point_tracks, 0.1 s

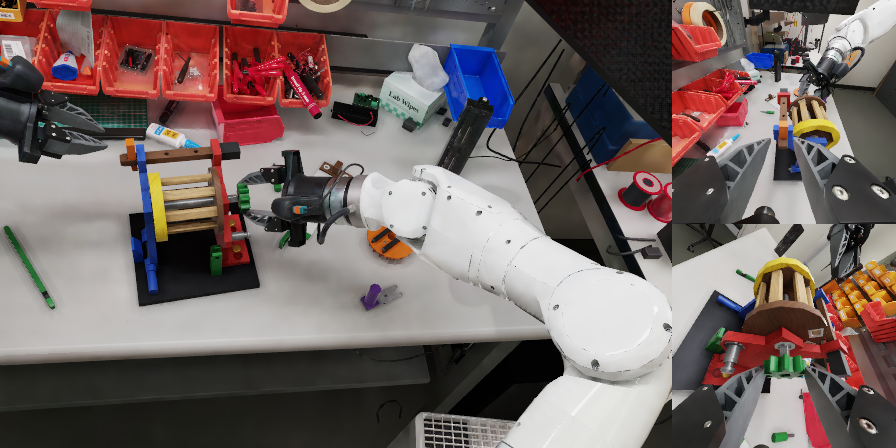R -139 -44 911, -89 -5 45, -6 -97 -22, 41. L -341 -121 812, 73 20 66, 28 78 -55, 26. Camera 858, 18 -58 -79
0: (314.3, 198.5, 0.857)
1: (250.5, 215.2, 0.918)
2: (247.0, 177.5, 0.905)
10: (2.7, 111.5, 0.733)
11: (97.2, 150.7, 0.799)
12: (95.5, 128.2, 0.824)

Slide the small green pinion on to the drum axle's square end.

0: (312.2, 198.7, 0.856)
1: (247.3, 202.8, 0.913)
2: (246.1, 190.5, 0.908)
10: (2.9, 111.6, 0.733)
11: (97.4, 150.6, 0.799)
12: (95.7, 128.2, 0.824)
